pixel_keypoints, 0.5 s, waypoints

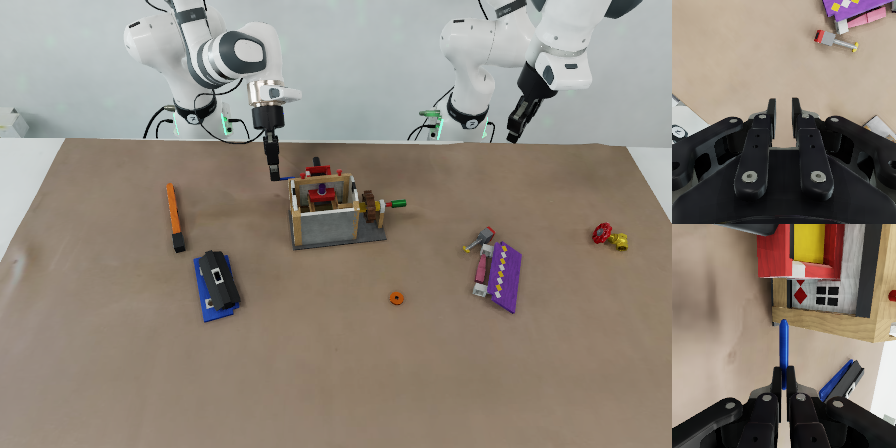R -149 -117 1058, 9 99 13, 12 12 -99, 6. L 373 -187 909, -3 60 80, -63 61 -48, 17. Camera 853, 3 -60 -80

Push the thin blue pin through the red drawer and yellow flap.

R439353503443427499443426505 L700293500672374498682359502
